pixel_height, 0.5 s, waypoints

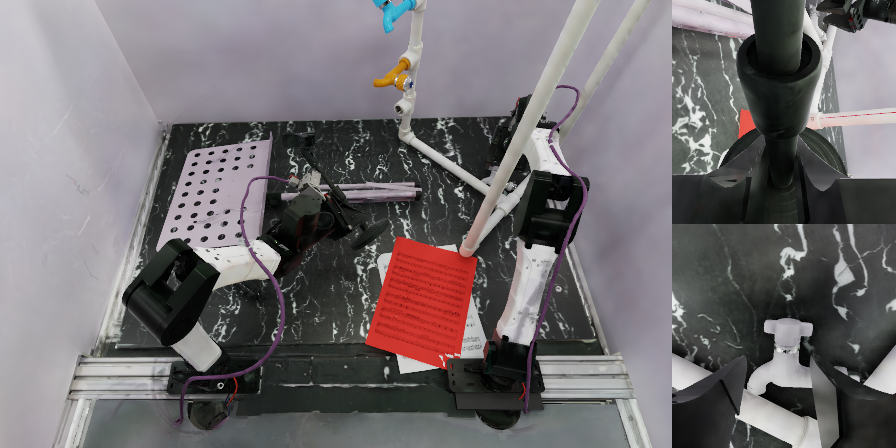R 432 902 728, 6 86 51, 95 11 -29, 49. L 39 807 508, 64 30 71, 55 -82 -15, 15. Camera 949, -2 86 52, 100 2 0

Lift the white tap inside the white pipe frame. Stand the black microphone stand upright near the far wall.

R500162059502501498501 L359178202530495500485
